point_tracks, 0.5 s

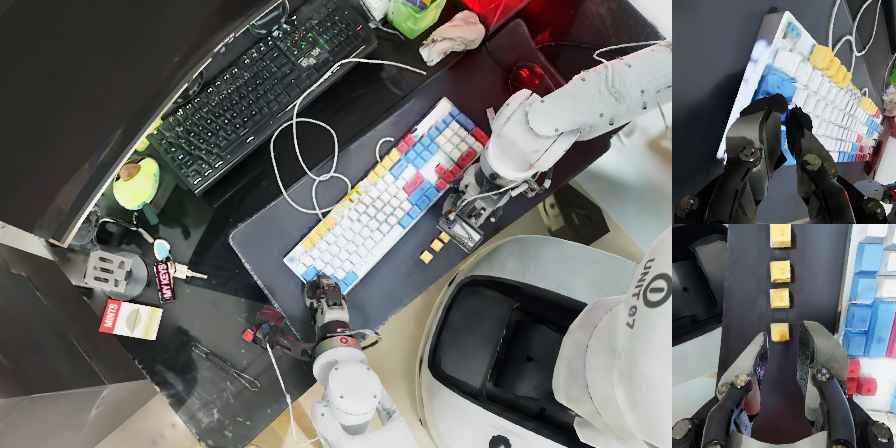R 211 -12 1092, -28 50 82, -75 -64 14, 22. L -22 97 1081, -17 -64 75, 18 -77 -61, 0. Camera 1120, 0 -20 -98
0: (492.8, 177.7, 0.994)
1: (468.7, 225.1, 1.089)
2: (449.6, 209.4, 1.095)
10: (334.6, 335.7, 0.991)
11: (323.7, 277.0, 1.075)
12: (321.8, 285.5, 1.087)

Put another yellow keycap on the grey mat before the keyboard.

0: (405.3, 163.2, 0.979)
1: (385.9, 212.1, 1.074)
2: (367.8, 195.5, 1.079)
